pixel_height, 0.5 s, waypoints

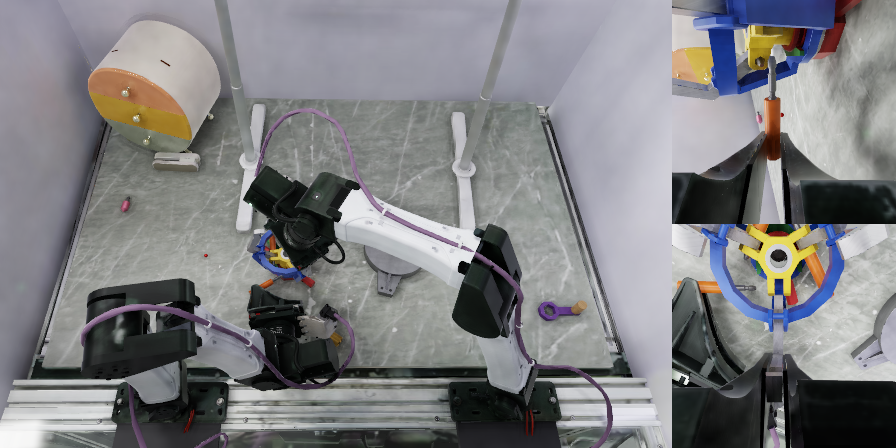R -32 808 399, -20 94 29, 80 -2 60, 9. L -114 892 367, -8 28 96, 16 95 -27, 11. Camera 954, 3 86 51, 100 -4 0

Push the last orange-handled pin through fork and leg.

R302259142501501499491 L261291063498499498489
